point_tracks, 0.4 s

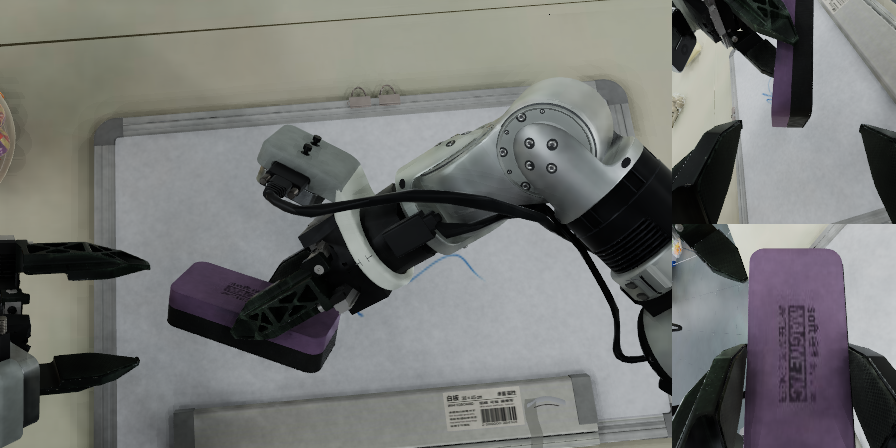R -50 56 573, -77 46 43, 29 -35 89, 49. L -136 59 557, 89 -2 46, -18 91 38, 66. Camera 672, 0 -32 -95
0: (407.4, 223.9, 0.522)
1: (241.7, 330.9, 0.543)
2: (279.5, 286.1, 0.604)
10: (-79.7, 328.8, 0.502)
11: (120.2, 371.7, 0.574)
12: (131.8, 255.9, 0.541)

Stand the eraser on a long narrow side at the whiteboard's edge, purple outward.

0: (407.5, 225.0, 0.522)
1: (254.0, 317.2, 0.561)
2: (267.8, 300.9, 0.584)
10: (-30.5, 323.3, 0.513)
11: (160.5, 358.7, 0.583)
12: (172.3, 259.7, 0.554)
